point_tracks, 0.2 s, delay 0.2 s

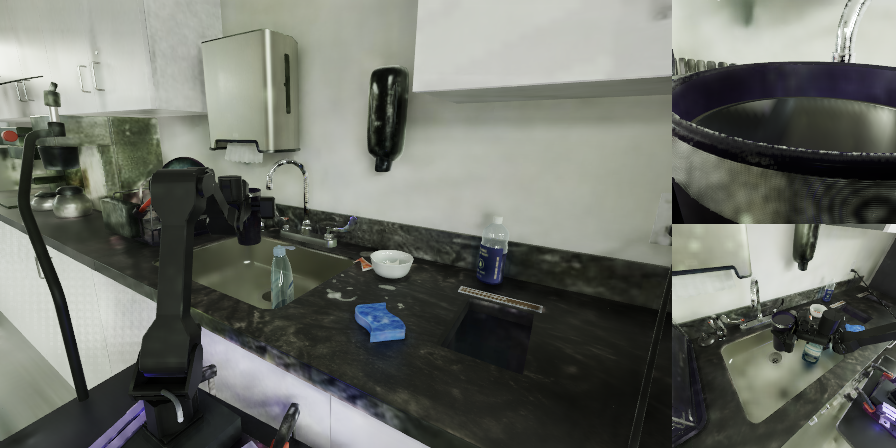R -270 -64 1013, -4 -27 96, 100 0 4, 75. Camera 379, 1 -97 -26
0: (238.0, 212.1, 0.898)
1: (232.0, 203.0, 1.011)
2: (263.3, 202.9, 1.015)

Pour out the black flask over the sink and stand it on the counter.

0: (238.3, 212.3, 0.898)
1: (238.7, 202.4, 1.011)
2: (256.6, 203.7, 1.015)
